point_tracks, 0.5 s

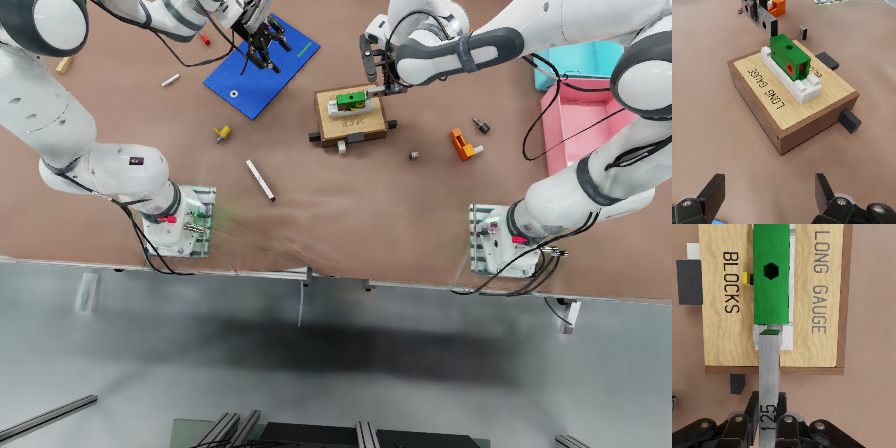R 154 -404 996, -1 21 98, -18 -96 21, 14. L -159 -491 1003, 64 40 66, -37 91 -20, 73. Camera 1035, 0 -22 -98
0: (394.8, 60.9, 0.879)
1: (388.8, 93.8, 0.993)
2: (386.4, 83.7, 1.000)
10: (251.3, 29.5, 0.924)
11: (277.1, 73.5, 0.994)
12: (289.4, 48.4, 1.013)

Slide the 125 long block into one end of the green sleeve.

0: (395.5, 60.6, 0.878)
1: (389.0, 91.3, 0.994)
2: (387.6, 85.4, 0.998)
10: (251.0, 29.8, 0.924)
11: (276.8, 73.9, 0.994)
12: (289.2, 48.6, 1.013)
